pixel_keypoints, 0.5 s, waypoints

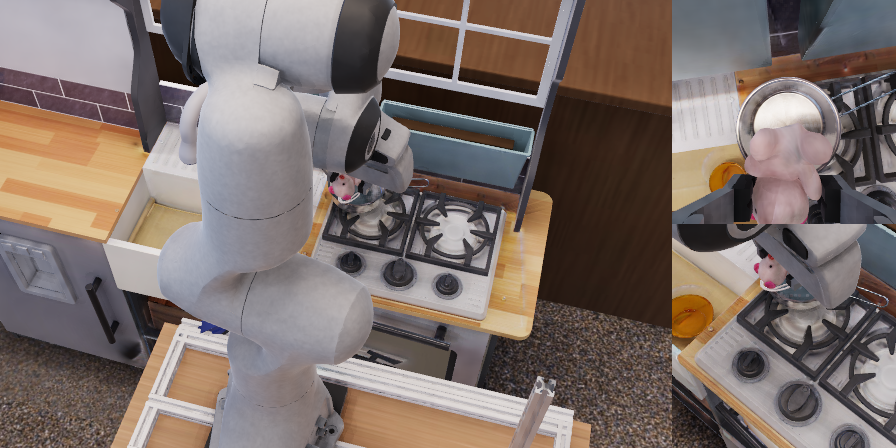R 20 -69 1410, 0 58 82, 91 34 -24, 39. Camera 1194, 0 -58 -81

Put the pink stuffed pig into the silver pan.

R520353508504417508535432509
